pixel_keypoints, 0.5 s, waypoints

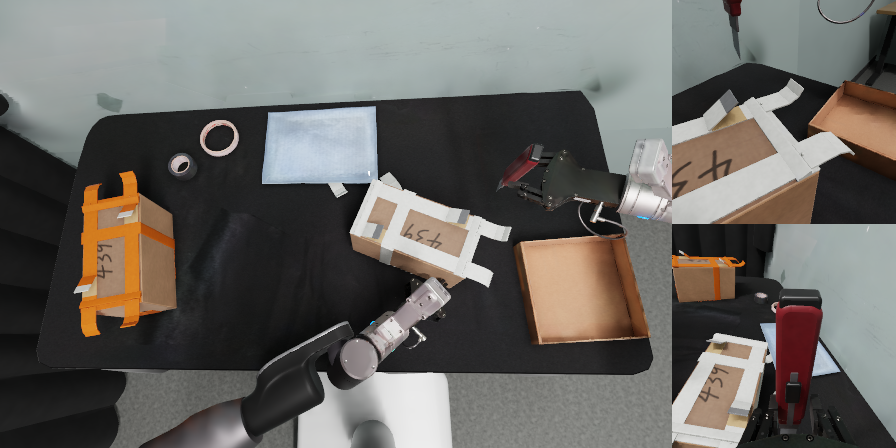R 285 -77 616, -87 -25 42, 32 -94 10, 28. L 209 120 780, 72 -44 53, 64 72 -28, 0. Camera 863, -8 -28 -96

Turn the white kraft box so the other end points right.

R770451500680435502684417498 L586634496623584501615574501
